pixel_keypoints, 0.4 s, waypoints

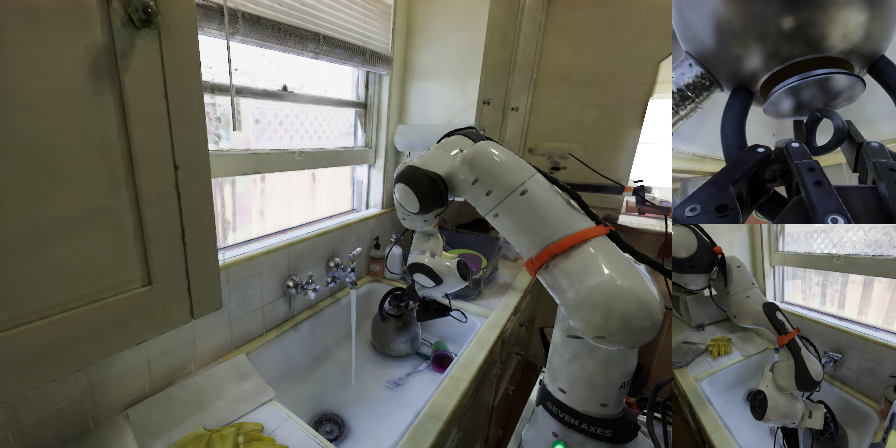R 217 289 1201, -45 46 77, -87 -1 -50, 31. Camera 614, 1 -96 -28

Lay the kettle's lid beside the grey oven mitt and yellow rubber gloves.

R579602499561615493557617505
